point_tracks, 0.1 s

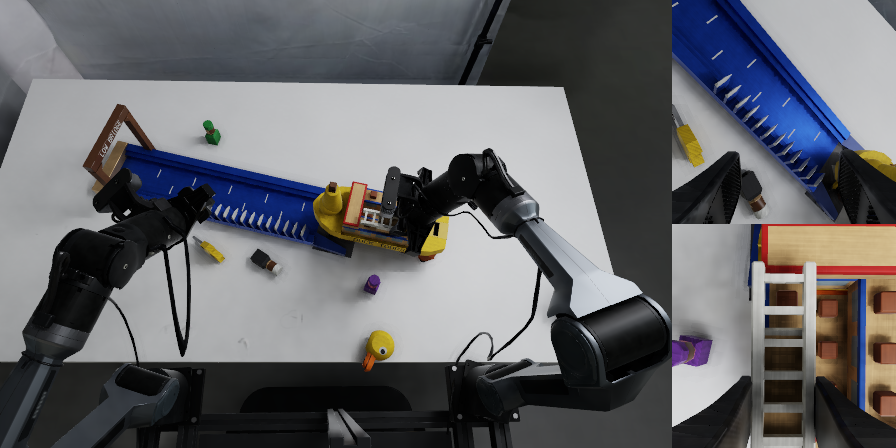R 117 -3 766, -36 30 88, 22 -89 40, 31. L -233 -23 664, 15 -28 95, 78 -56 -29, 53. Camera 851, 2 -38 -92
0: (435.1, 200.0, 0.660)
1: (396.1, 234.9, 0.756)
2: (400.3, 210.7, 0.776)
10: (150.4, 231.9, 0.550)
11: (208.7, 197.2, 0.653)
12: (178.5, 222.8, 0.674)

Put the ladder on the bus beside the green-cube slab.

0: (434.5, 202.3, 0.666)
1: (396.4, 228.3, 0.768)
2: (398.1, 218.8, 0.775)
10: (150.4, 231.8, 0.550)
11: (208.7, 197.2, 0.653)
12: (178.5, 222.9, 0.674)
